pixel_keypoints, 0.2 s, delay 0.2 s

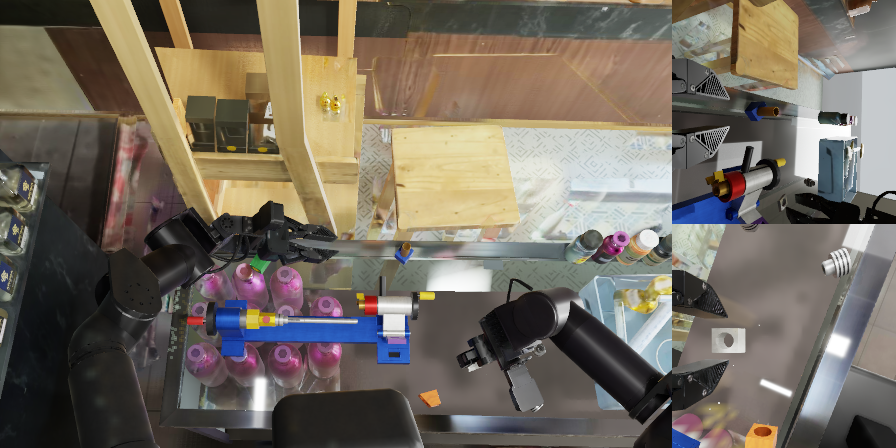R 298 282 1298, -3 35 94, -94 31 -15, 44. L -11 47 1315, 87 13 48, 7 92 -38, 28. Camera 1342, 2 -39 -92

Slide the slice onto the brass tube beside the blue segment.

R650687519651693517622709516 L444523500496546501494519499
